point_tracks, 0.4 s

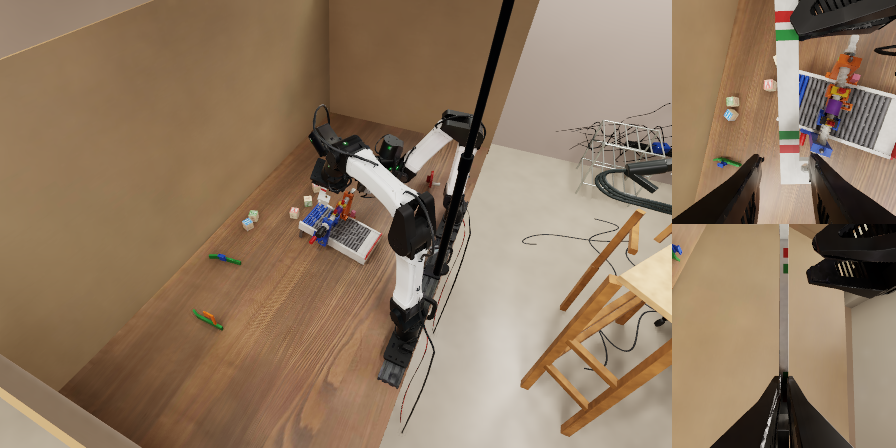R 1 -183 1246, -92 11 -36, 28 -44 -85, 6. L -32 -118 1159, -21 20 96, 92 37 12, 33. Camera 1046, 0 -70 -72
0: (369.7, 164.8, 1.290)
1: (335.1, 169.1, 1.257)
2: (337.5, 164.4, 1.235)
10: (333.5, 170.9, 1.044)
11: (333.4, 187.8, 1.162)
12: (317.0, 180.9, 1.155)

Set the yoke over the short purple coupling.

0: (369.7, 164.7, 1.287)
1: (335.2, 167.6, 1.252)
2: (337.0, 164.1, 1.235)
10: (333.5, 170.9, 1.044)
11: (333.6, 187.8, 1.162)
12: (316.8, 180.9, 1.155)
